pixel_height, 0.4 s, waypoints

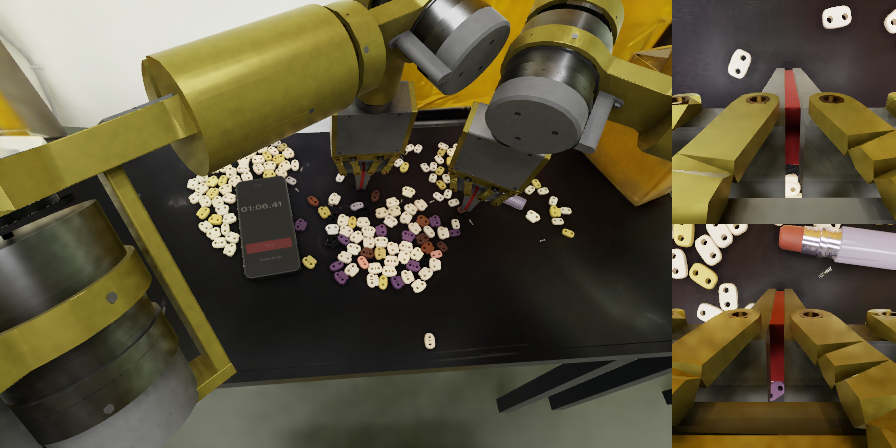R 208 540 365, 9 97 21, 92 0 -40, 0. L 50 539 400, 1 98 19, 100 -2 6, 0. Camera 559, 2 86 51, 100 -2 0

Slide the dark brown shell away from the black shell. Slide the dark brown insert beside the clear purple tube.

R472199020500501500500 L362176027500500500500
